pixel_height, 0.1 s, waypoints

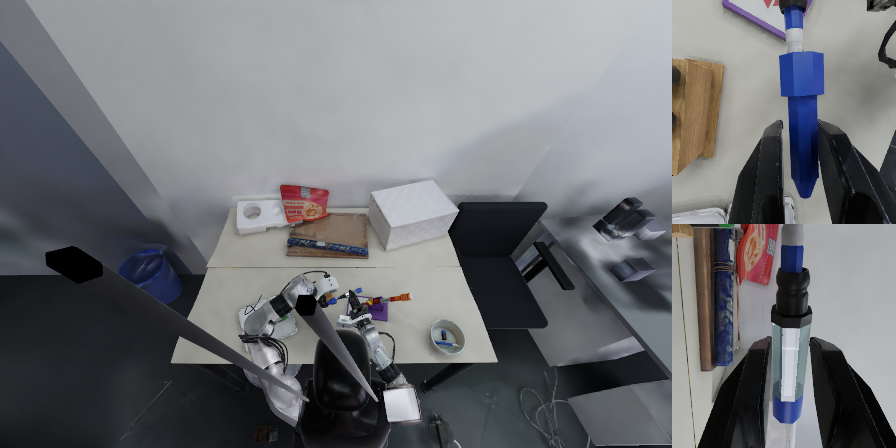R 57 871 424, -37 -4 93, 2 -100 -4, 17. L -36 869 386, 41 91 7, 36 -9 -93, 13. Camera 1019, 0 75 66, 100 0 0

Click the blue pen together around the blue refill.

R347296147499499500483 L326303151500501500487
